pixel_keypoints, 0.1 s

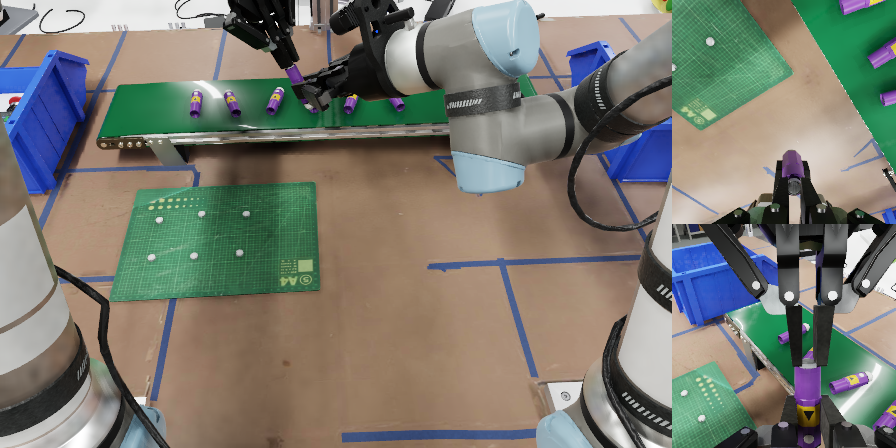R -46 -198 732, -73 -2 68, 53 -65 54, 18. L -68 -232 712, 43 76 49, 53 -65 54, 10. Camera 631, -1 -65 -76

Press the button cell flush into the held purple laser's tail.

R533274500464301506473290494 L408134500461242506443265495
